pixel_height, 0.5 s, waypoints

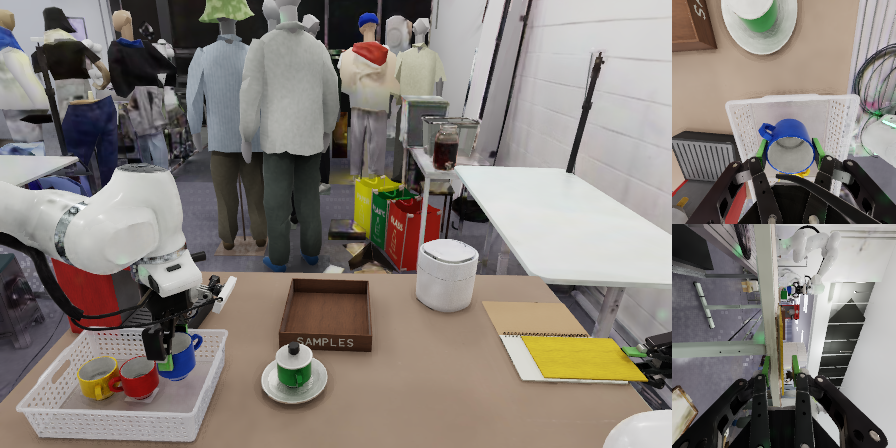R 628 618 714, -100 -1 3, 1 -100 0, 34. L -281 522 605, -1 100 0, -3 0 -100, 67. Camera 624, 1 40 92, 100 -1 0

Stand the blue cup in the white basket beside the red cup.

R625359006500500500499 L177366070501500500460
